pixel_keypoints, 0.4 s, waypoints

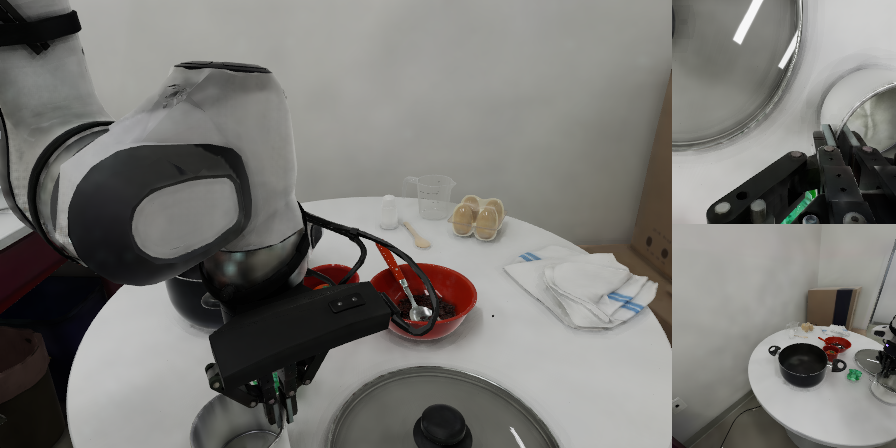R -58 196 455, 7 91 42, -90 24 -37, 4. Camera 429, -6 -91 -42

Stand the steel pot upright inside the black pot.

R418518411445679419426689421
